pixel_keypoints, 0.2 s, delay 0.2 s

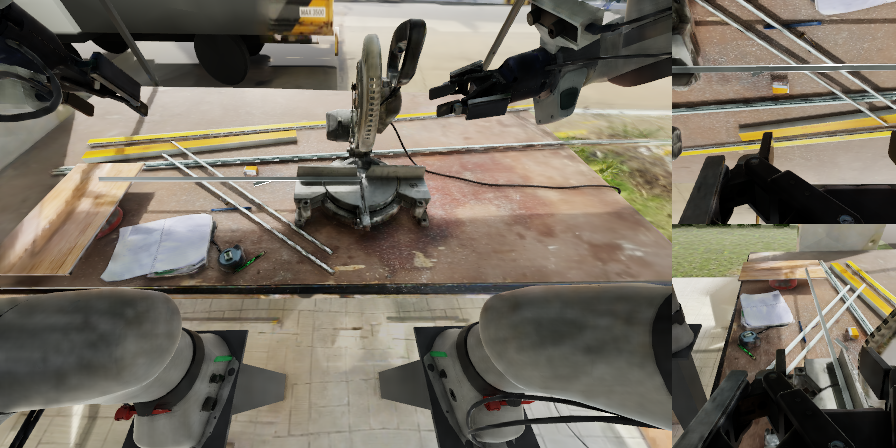R 195 -236 427, -95 16 27, 2 -83 56, 60. L -377 -195 386, -3 11 99, -100 1 -3, 88. Camera 611, 1 -59 -81

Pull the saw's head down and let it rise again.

R678263650623294607611270609
